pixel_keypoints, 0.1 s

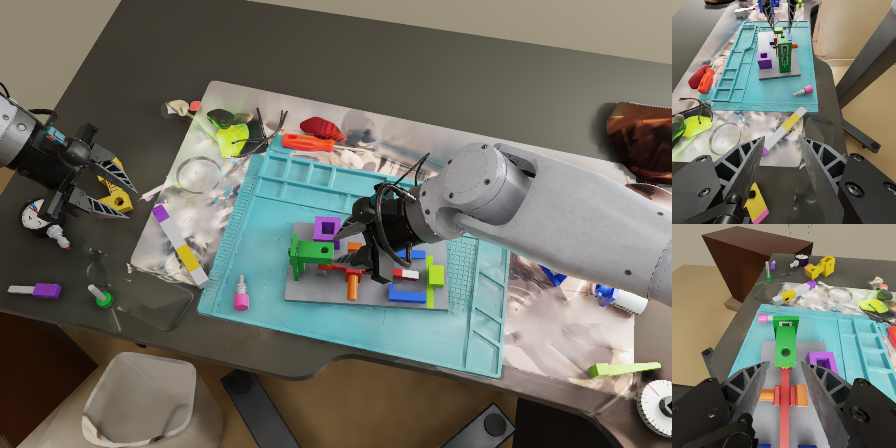R 4 36 768, -70 30 65, 6 -88 47, 36. L -302 -29 753, 59 44 68, -16 89 -43, 39. Camera 790, 0 -48 -88

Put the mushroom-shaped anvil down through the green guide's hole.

R578500481508561484511502483 L198432503270526502286465506
